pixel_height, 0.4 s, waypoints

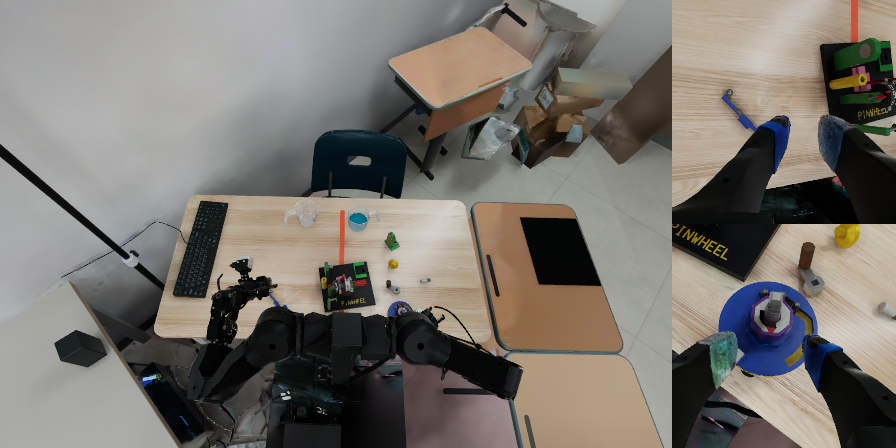R 259 1146 309, -37 61 70, 82 -14 55, 42. L -200 1059 397, 36 75 55, 91 -41 -4, 19. Camera 1268, 2 87 50, 100 -2 0

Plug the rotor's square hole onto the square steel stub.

R411313130481448491501 L267281209500500500501
